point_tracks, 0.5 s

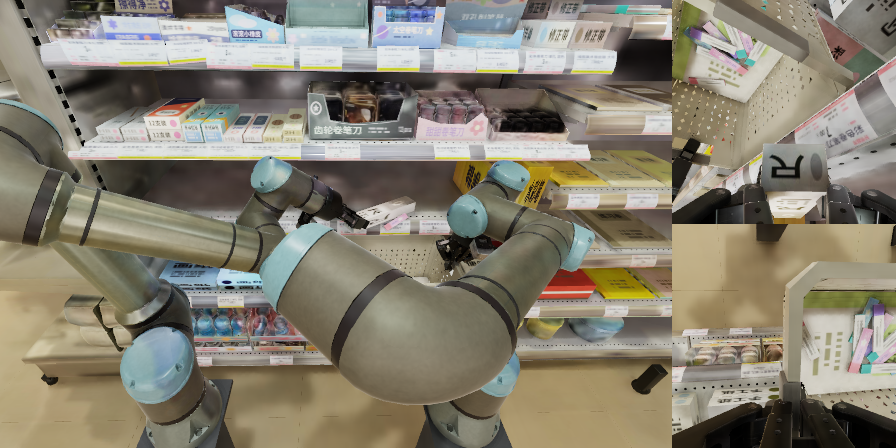R 306 111 863, -14 68 72, -99 -10 -10, 4. L 63 -11 844, 64 28 71, -55 -48 68, 37. Camera 1316, 1 -82 -57
0: (468.4, 235.9, 0.776)
1: (453.1, 265.1, 0.864)
2: (444.5, 264.3, 0.862)
10: (330.0, 205.4, 0.758)
11: (353.5, 215.0, 0.863)
12: (366.3, 225.2, 0.824)

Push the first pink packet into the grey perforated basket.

0: (468.9, 235.9, 0.776)
1: (452.7, 265.0, 0.864)
2: (445.7, 264.4, 0.862)
10: (334.0, 208.3, 0.747)
11: (361.7, 221.7, 0.838)
12: (366.2, 225.4, 0.824)
